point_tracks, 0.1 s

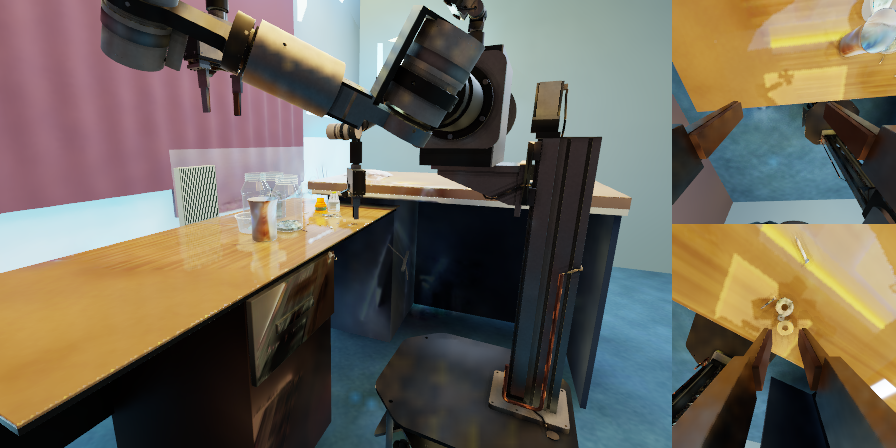R 70 -33 1257, 1 97 23, -11 -23 97, 23. L -239 -245 736, -2 97 22, 53 -18 83, 74. Camera 290, 0 -97 -23
0: (355.8, 181.5, 1.229)
1: (356.6, 216.1, 1.236)
2: (354.6, 213.7, 1.278)
10: (219.4, 45.8, 0.710)
11: (239.5, 109.8, 0.775)
12: (203.9, 105.5, 0.697)

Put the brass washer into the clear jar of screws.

0: (355.8, 182.6, 1.230)
1: (356.6, 217.2, 1.237)
2: (354.7, 214.8, 1.278)
